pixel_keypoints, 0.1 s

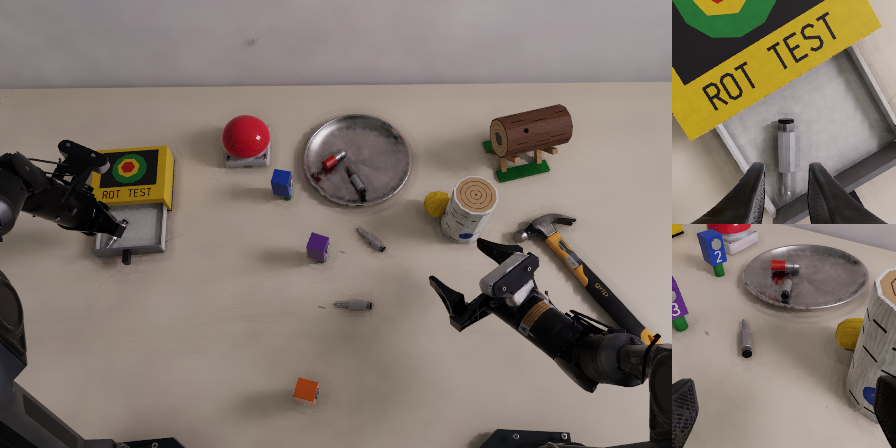R 192 63 823, -57 -48 67, 79 -55 27, 94. L -388 -8 888, 13 21 97, 89 41 -20, 23. Camera 876, 0 -43 -90

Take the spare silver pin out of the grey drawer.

R700611505611571505668511503 L223466500277500500259486499
